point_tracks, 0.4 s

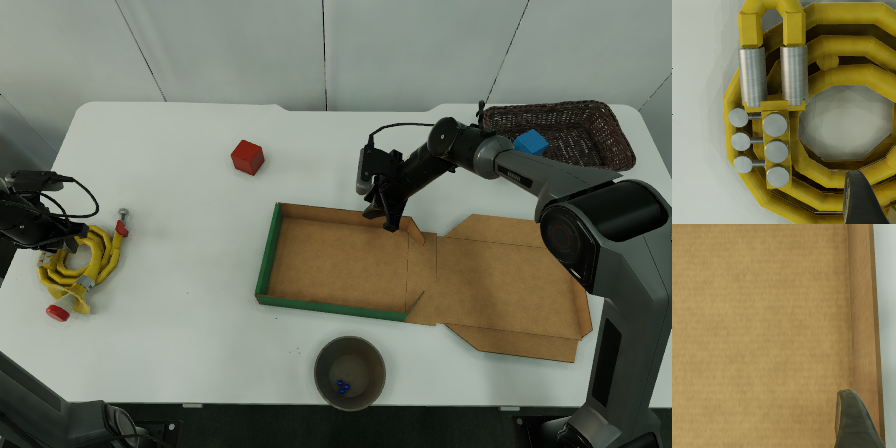R 66 -35 778, -49 39 78, 12 -86 50, 29. L -500 39 743, -1 43 90, 100 1 1, 29. Camera 750, 0 -49 -87
0: (410.3, 175.4, 0.684)
1: (369.4, 216.5, 0.766)
2: (371.4, 194.9, 0.790)
10: (16.2, 215.9, 0.635)
11: (75.6, 245.5, 0.743)
12: (48.8, 245.3, 0.743)

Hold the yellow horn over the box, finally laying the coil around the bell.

0: (410.3, 175.4, 0.684)
1: (369.4, 216.6, 0.766)
2: (371.4, 194.7, 0.791)
10: (-4.3, 212.9, 0.637)
11: (58.9, 242.7, 0.745)
12: (31.4, 242.9, 0.745)
